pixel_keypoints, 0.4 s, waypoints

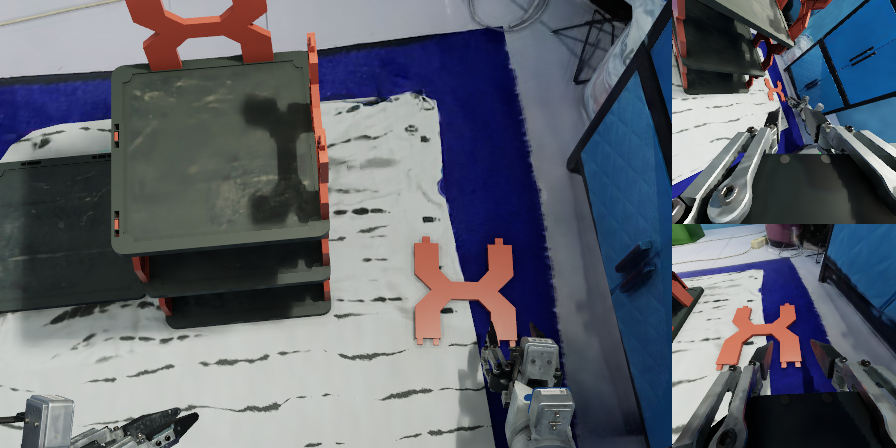R 245 144 1164, 1 -55 83, 100 3 0, 55. L -152 188 812, 70 -31 64, 67 -2 -74, 31. Camera 1188, 0 -37 -93

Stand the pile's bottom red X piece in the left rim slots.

R682733536640644532694646533 L234871500360794498330782502
